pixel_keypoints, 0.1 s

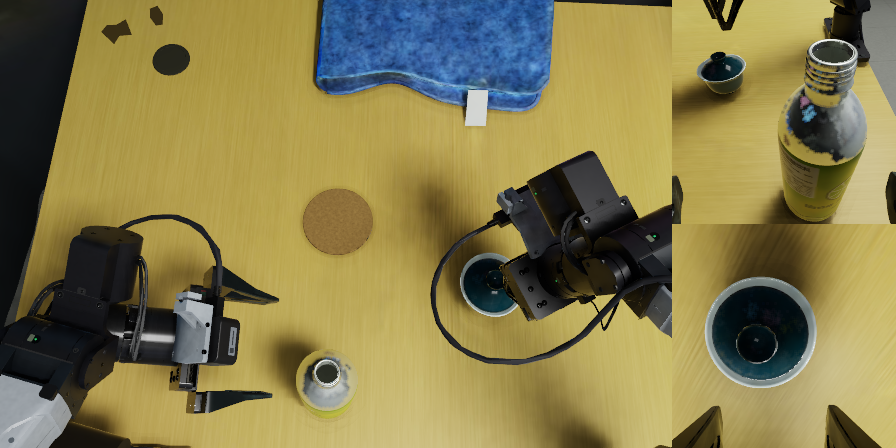R 228 66 742, -11 18 98, 89 -43 18, 49. L -79 130 669, 92 16 36, -4 95 -32, 98. Camera 845, 1 -35 -94

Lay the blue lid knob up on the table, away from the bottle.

R719567524652602521696567520 L331662592417790555450637543
